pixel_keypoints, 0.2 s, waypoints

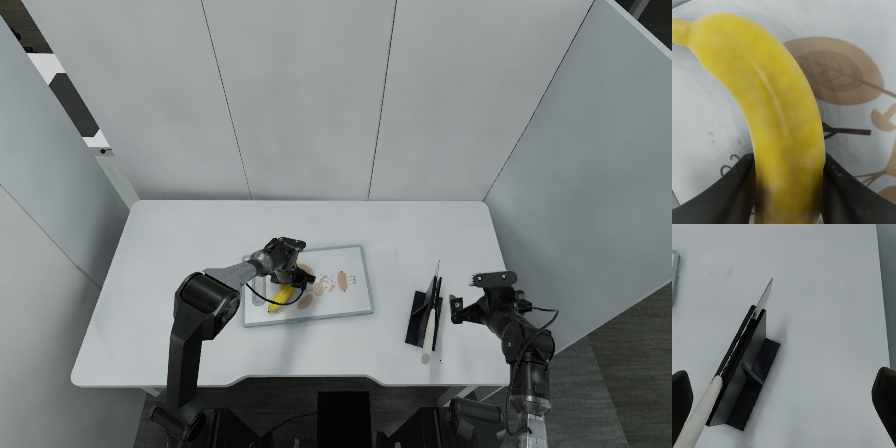R 305 159 851, -2 -15 99, 99 -12 0, 99. L -129 166 1128, 1 44 90, 97 21 -11, 34. Camera 1050, 2 -57 -82

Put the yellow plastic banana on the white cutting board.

R672641491619611493677610491 L451564501459587503452584499
